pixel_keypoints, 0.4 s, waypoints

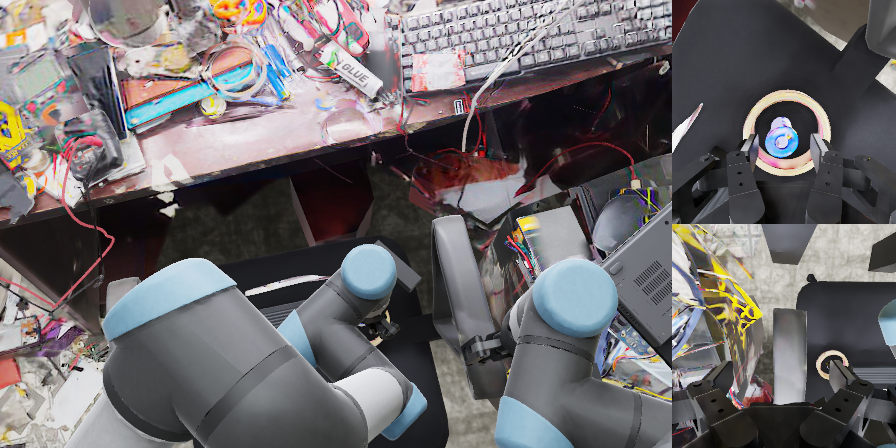R 230 163 1023, 0 33 94, -98 20 -7, 85. L 46 158 1353, 0 33 94, 73 65 -23, 47. Camera 1157, 0 -33 -94

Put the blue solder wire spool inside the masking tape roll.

R698660500716675500635701500 L532583409551642415508585420
